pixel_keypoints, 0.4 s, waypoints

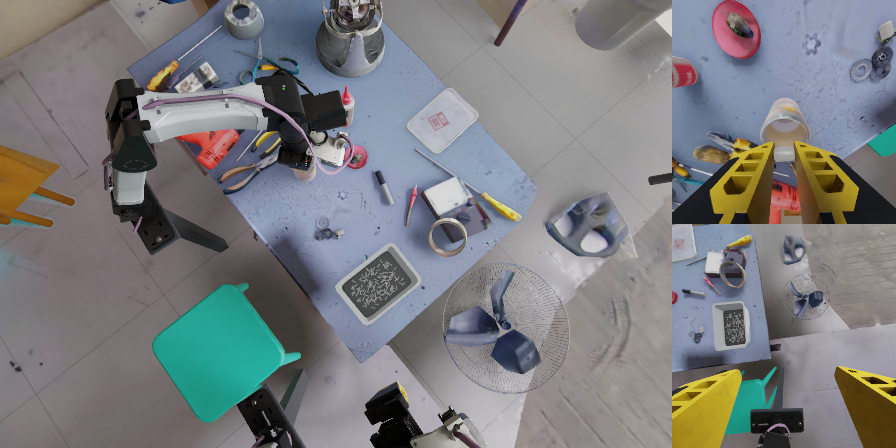R 123 300 551, 39 -8 92, 56 81 -17, 94. L -77 -153 844, 4 20 98, -18 97 -19, 19. Camera 903, 0 -20 -98

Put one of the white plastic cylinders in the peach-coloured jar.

R564874500 L462372525465421519469390523
